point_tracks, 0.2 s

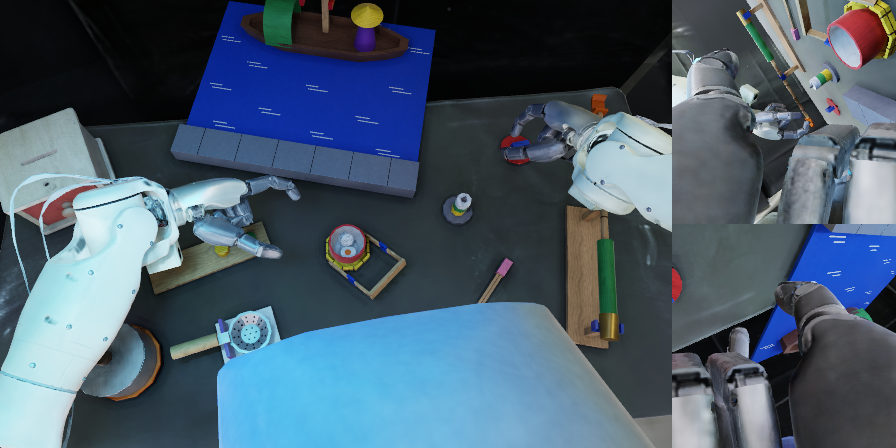R 295 -135 787, -48 18 86, -53 72 -45, 35, tips -44 -74 199, -40 -116 198, -20 -77 98, -1 -80 91, 17 -86 81. L -86 8 701, 76 52 40, 19 -76 62, 93, tips -63 48 198, -64 156 197, -20 75 101, 1 78 94, 18 84 83. Camera 791, 0 -36 -93
0: (579.3, 116.2, 0.684)
1: (518.5, 133.0, 0.799)
2: (506.6, 154.0, 0.774)
3: (-0.044, -0.074, 0.199)
4: (-0.040, -0.116, 0.198)
5: (-0.020, -0.077, 0.098)
6: (-0.001, -0.080, 0.091)
7: (0.017, -0.086, 0.081)
10: (208.2, 184.9, 0.653)
11: (287.8, 201.4, 0.736)
12: (267.4, 259.9, 0.666)
13: (-0.063, 0.048, 0.198)
14: (-0.064, 0.156, 0.197)
15: (-0.020, 0.075, 0.101)
16: (0.001, 0.078, 0.094)
17: (0.018, 0.084, 0.083)

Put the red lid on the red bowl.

0: (588.4, 114.5, 0.684)
1: (526.8, 129.8, 0.800)
2: (513.2, 150.1, 0.774)
4: (-0.040, -0.115, 0.198)
10: (208.3, 184.9, 0.653)
11: (288.0, 201.0, 0.736)
12: (267.3, 260.5, 0.665)
13: (-0.062, 0.048, 0.198)
14: (-0.063, 0.155, 0.197)
